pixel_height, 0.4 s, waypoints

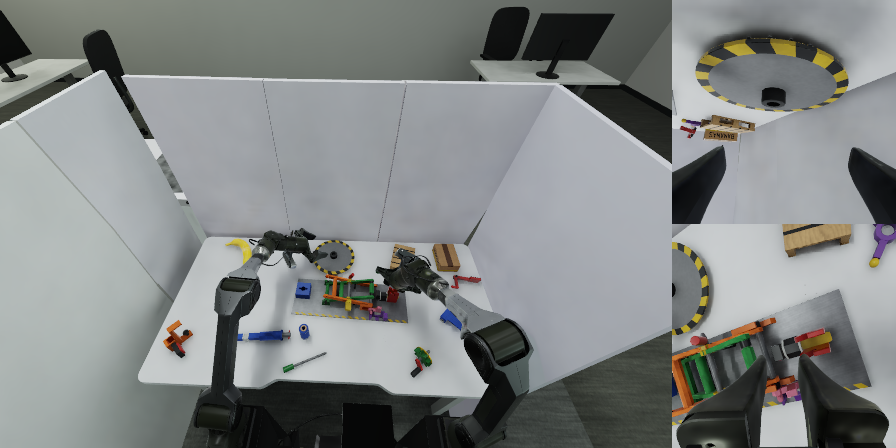R 186 813 484, -11 91 39, 89 26 -37, 24. L -73 847 672, 74 57 37, -46 3 89, 99. Camera 944, 0 73 68, 100 0 0

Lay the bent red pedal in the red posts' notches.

R415258173512553510499 L318246098500501500501
